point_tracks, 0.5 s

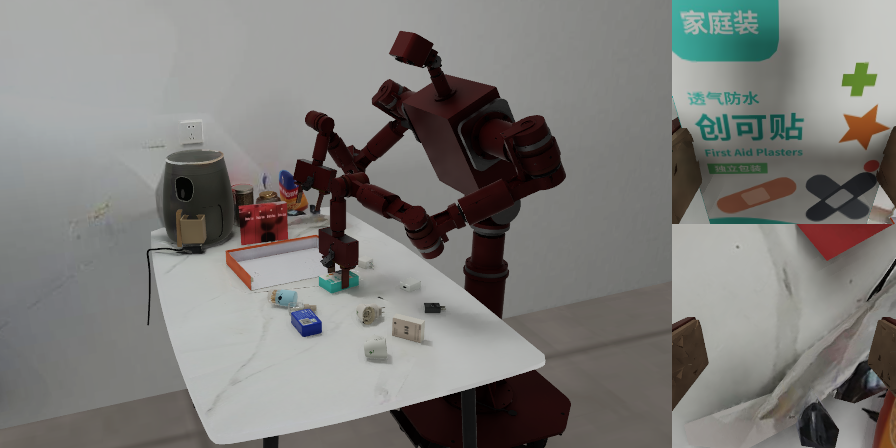R -97 -73 2320, -23 94 27, -84 -33 43, 74. L 7 163 1937, 0 94 35, -57 -28 77, 61. Camera 841, 0 -94 -34
0: (315.9, 170.6, 2.288)
1: (319.4, 207.5, 2.300)
2: (297.5, 199.1, 2.341)
10: (338.1, 241.7, 1.896)
11: (330.5, 274.9, 1.968)
12: (346.3, 284.5, 1.906)

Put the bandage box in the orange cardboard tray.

0: (315.8, 170.6, 2.288)
1: (319.4, 207.5, 2.300)
2: (297.5, 199.1, 2.341)
10: (337.9, 241.5, 1.896)
11: (329.2, 274.3, 1.973)
12: (347.5, 285.2, 1.901)
